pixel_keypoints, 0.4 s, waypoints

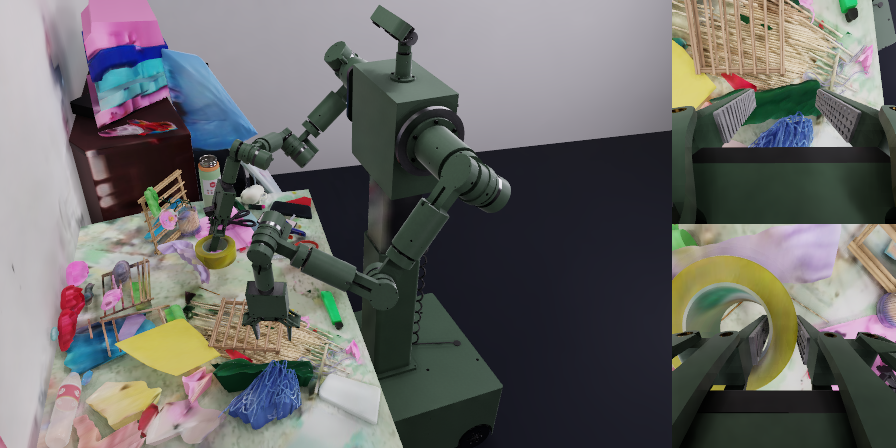R -400 64 2001, -30 84 44, -35 -53 77, 31. L -159 287 1593, 1 65 76, 100 3 -4, 74. Base. Head 0 52. Camera 1288, 0 -83 -56

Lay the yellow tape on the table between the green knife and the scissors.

R385482500378532506377527494 L434629500458667500419665500 B481500500 E500499
